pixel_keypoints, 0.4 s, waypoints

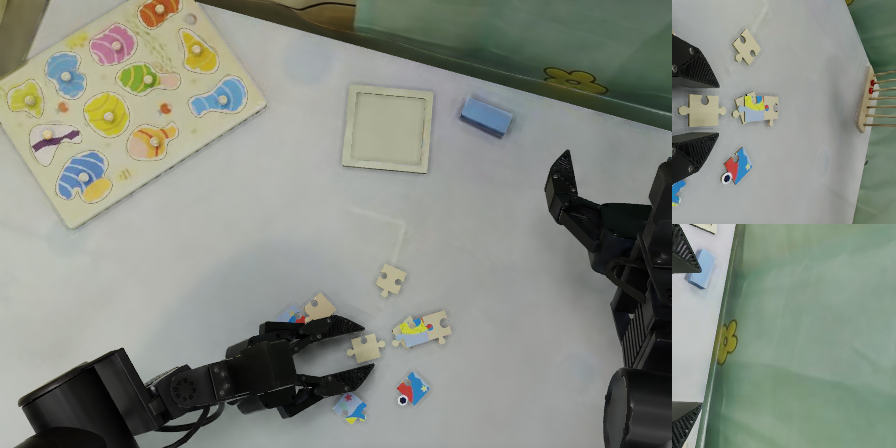R 300 -76 906, 7 -68 73, 100 8 -2, 103. L 25 152 1005, 80 -10 59, 25 95 -18, 40. Camera 1033, 0 -19 -98

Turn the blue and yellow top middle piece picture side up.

L437718499527721500514655500
